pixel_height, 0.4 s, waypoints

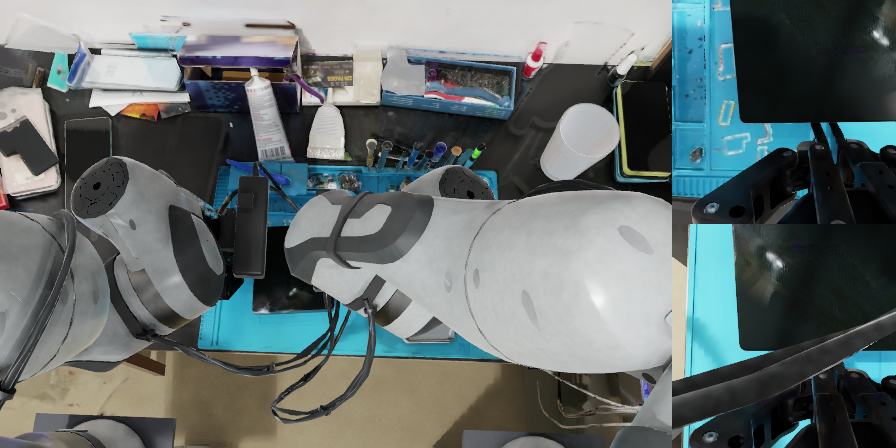R 12 912 222, -35 94 1, 2 0 100, 4. L -132 907 226, 29 96 0, -2 1 -100, 7. Camera 963, 0 95 30, 100 0 0

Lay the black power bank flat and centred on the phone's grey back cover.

R362271056500499503501 L283269059499499498499
